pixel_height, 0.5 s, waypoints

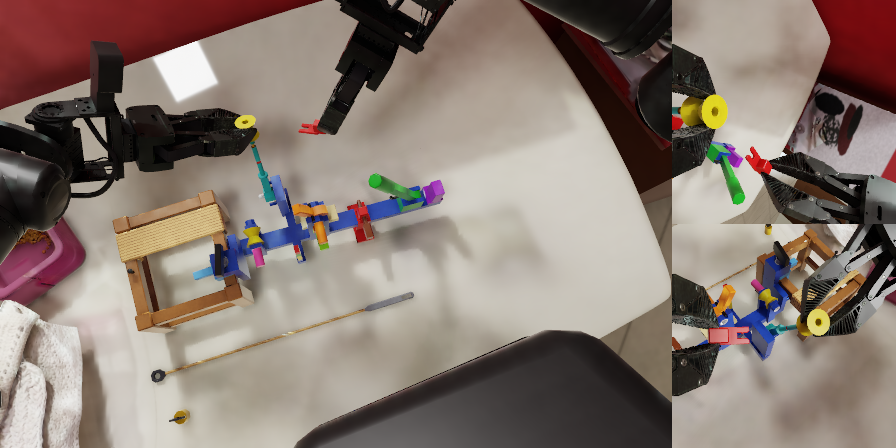R -13 649 308, -38 89 -26, 28 37 89, 13. L -132 684 317, 84 45 30, 49 -41 -77, 23. Camera 942, 0 97 24, 100 0 0

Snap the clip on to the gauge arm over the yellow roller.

R327124293500500500487 L250135246500500499477
